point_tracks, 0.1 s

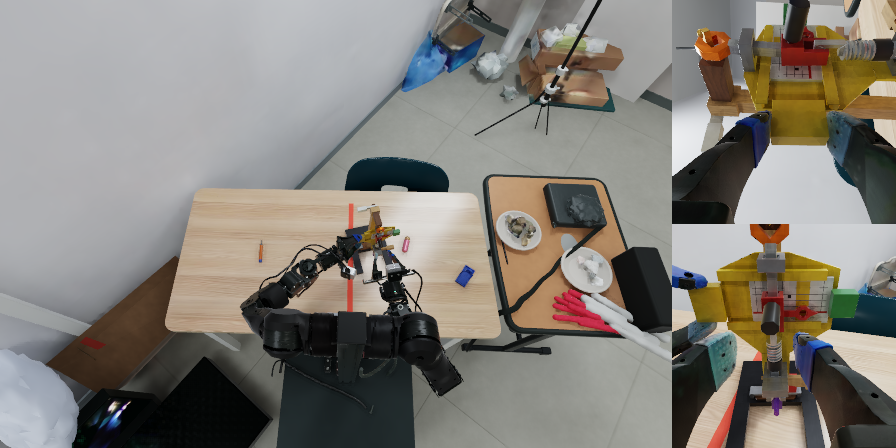R 150 95 1186, -20 -87 45, 98 -18 9, 35. L 80 53 1214, 85 -48 24, 2 48 87, 34. Camera 1328, 0 -46 -89
0: (392.4, 288.5, 1.132)
1: (374.1, 254.9, 1.183)
2: (390.7, 251.7, 1.188)
10: (329.3, 258.0, 1.185)
11: (359.8, 243.5, 1.237)
12: (360.4, 236.2, 1.190)

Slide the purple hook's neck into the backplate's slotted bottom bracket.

0: (391.8, 285.8, 1.137)
1: (374.9, 252.2, 1.189)
2: (388.7, 249.5, 1.193)
10: (329.6, 258.6, 1.184)
11: (360.3, 242.1, 1.223)
12: (360.6, 239.3, 1.205)
